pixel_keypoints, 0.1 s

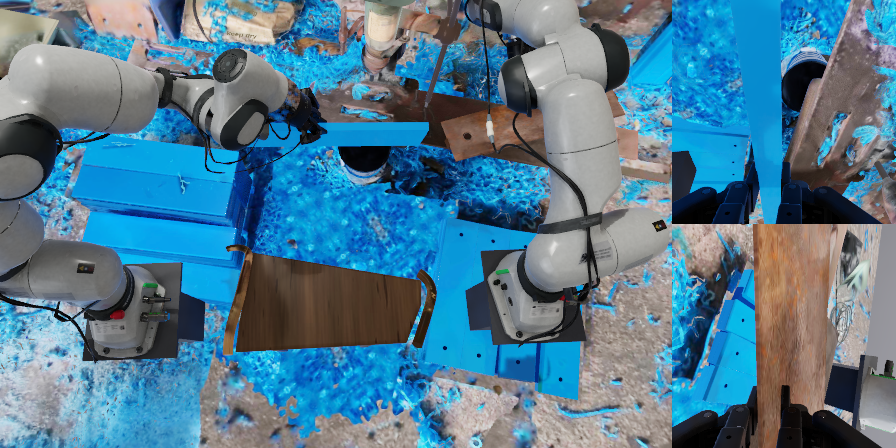R 537 -340 1291, 23 91 33, 16 30 -94, 21. L -35 -237 1116, 43 12 89, -3 -99 14, 22. Camera 1163, 0 -28 -96

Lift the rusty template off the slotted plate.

R689247479690314474695315489 L461330500486349499486361501
